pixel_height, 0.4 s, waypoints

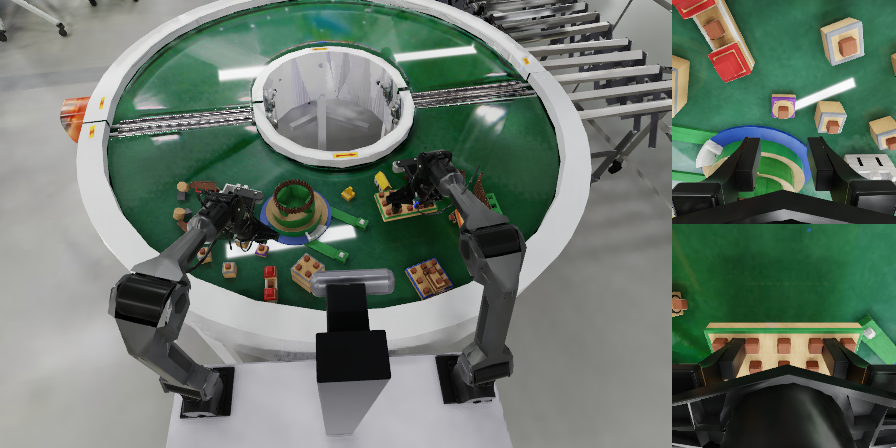R 221 824 630, -4 98 18, -97 1 -24, 77. L -202 818 519, 7 96 26, -96 0 26, 41. Camera 920, 1 82 57, 100 -1 0

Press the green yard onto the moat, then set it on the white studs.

R427238114499485500459 L254238101500500500501
